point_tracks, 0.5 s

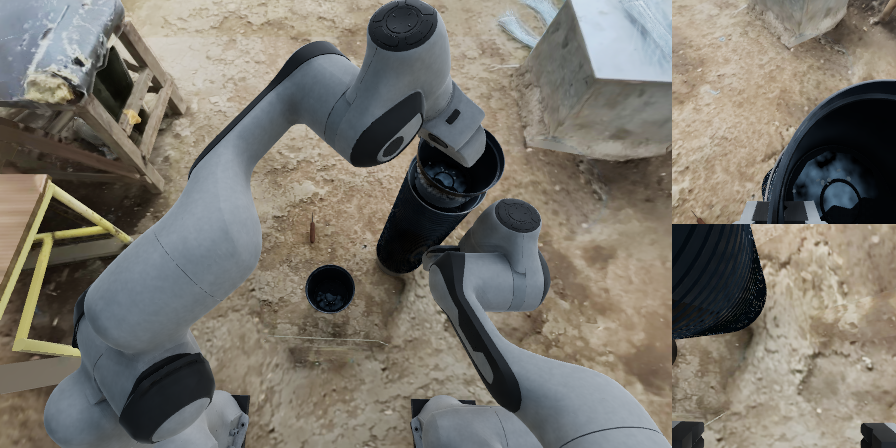R 290 105 811, 2 43 90, 100 1 -2, 78. L 162 -153 618, 33 18 93, 69 62 -37, 3. Camera 1104, -2 -42 -91
0: (480.9, 251.1, 0.703)
1: (441.0, 269.5, 0.812)
2: (483.8, 269.9, 0.811)
10: (420.6, 102.8, 0.507)
11: (433.6, 140.2, 0.613)
12: (423.1, 133.0, 0.622)

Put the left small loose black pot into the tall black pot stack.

0: (480.9, 251.1, 0.703)
1: (440.9, 269.5, 0.813)
2: (483.9, 269.9, 0.811)
10: (412.5, 121.2, 0.551)
11: (426.4, 152.1, 0.658)
12: (418.0, 146.4, 0.666)
